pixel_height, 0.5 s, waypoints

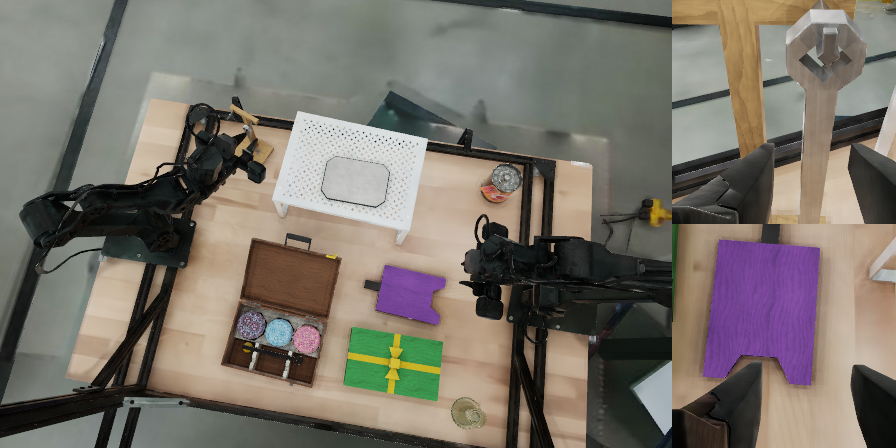R 268 929 156, -46 89 8, 17 0 99, 34. L -213 1018 499, 49 35 80, 85 0 -52, 28. Camera 1147, 0 96 27, 100 0 0

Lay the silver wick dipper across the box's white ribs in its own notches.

R466273218500500500500 L250139129500501501496
